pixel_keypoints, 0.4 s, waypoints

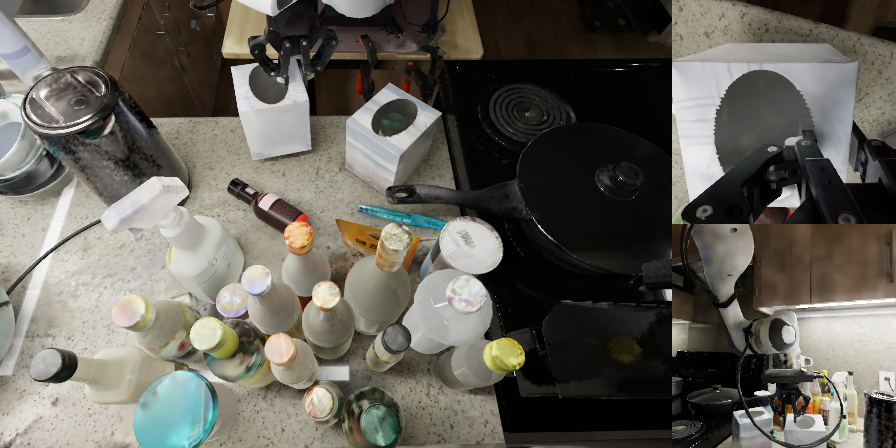R -69 -235 615, -8 46 88, 96 -19 18, 27. Camera 592, 0 -45 -90

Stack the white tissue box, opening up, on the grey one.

R507084255485175291516162308
